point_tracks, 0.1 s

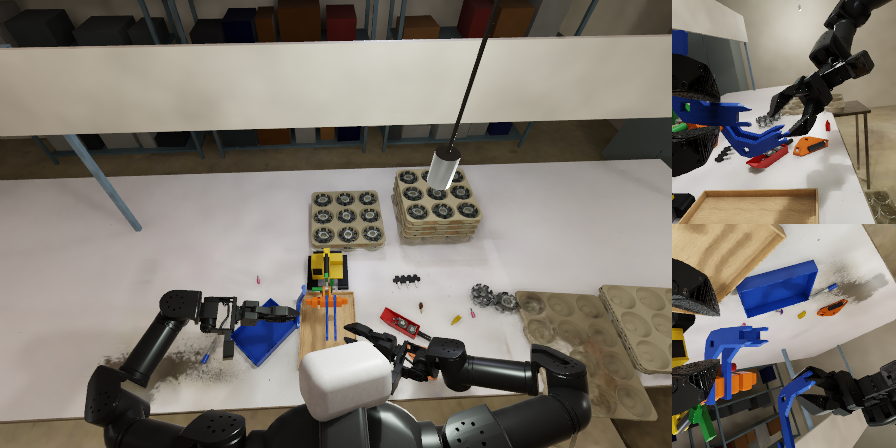R 34 357 1063, -87 -20 46, -2 -90 -43, 44. L -129 286 1021, 95 11 29, -31 52 80, 24. Camera 1258, 0 -64 -77
0: (380.7, 347.0, 1.008)
1: (346.6, 340.7, 1.076)
2: (346.5, 325.8, 1.049)
10: (256.0, 313.7, 0.986)
11: (293.6, 317.1, 1.038)
12: (296.5, 312.9, 1.003)

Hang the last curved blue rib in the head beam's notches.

0: (380.7, 347.0, 1.008)
1: (346.6, 340.7, 1.076)
2: (346.6, 325.8, 1.049)
10: (264.5, 312.9, 1.001)
11: (303.1, 315.7, 1.029)
12: (303.8, 312.6, 1.014)
